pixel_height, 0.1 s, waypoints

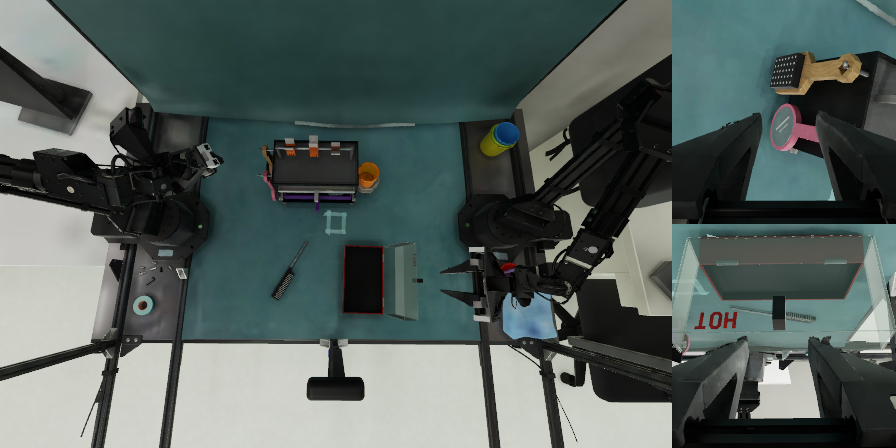R 262 618 -4, -70 71 3, -4 0 -100, 34. L -270 553 253, 32 77 56, 84 -50 22, 32. Camera 783, 1 98 21, 100 -1 0

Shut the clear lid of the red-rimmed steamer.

R445282163500500500499 L212165230500500500499
